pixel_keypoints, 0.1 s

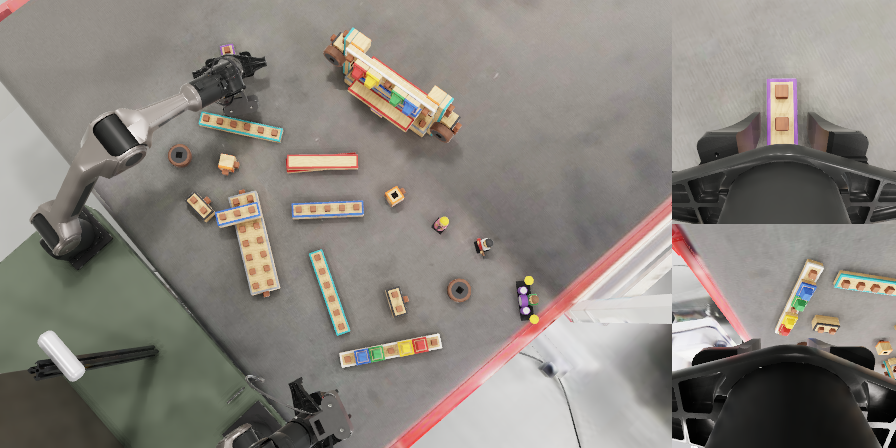R 2 342 1249, 49 -16 86, -48 -87 11, 44. L -243 -370 1548, -11 -36 93, 98 -21 3, 50. Camera 1498, 0 -14 -99

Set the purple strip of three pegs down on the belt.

R468814500511797500492748500 L395276505410260505383269505
